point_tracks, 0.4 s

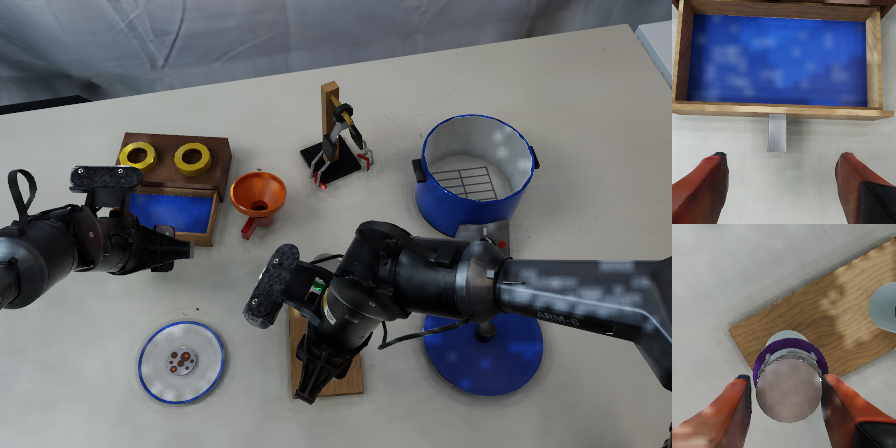R -10 131 669, -19 44 88, 42 -77 47, 35. L -247 30 776, 4 6 100, 100 4 -4, 57. Camera 743, 0 -52 -86
0: (349.7, 307.9, 0.564)
1: (316.2, 363.3, 0.656)
2: (337.1, 320.8, 0.682)
10: (105.1, 244.8, 0.657)
11: (173.9, 248.6, 0.775)
12: (115.3, 246.3, 0.778)

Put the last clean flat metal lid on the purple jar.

0: (349.6, 307.9, 0.564)
1: (318.3, 359.1, 0.659)
2: (335.3, 324.9, 0.680)
10: (104.9, 242.5, 0.661)
11: (173.2, 246.8, 0.780)
12: (114.2, 243.7, 0.783)
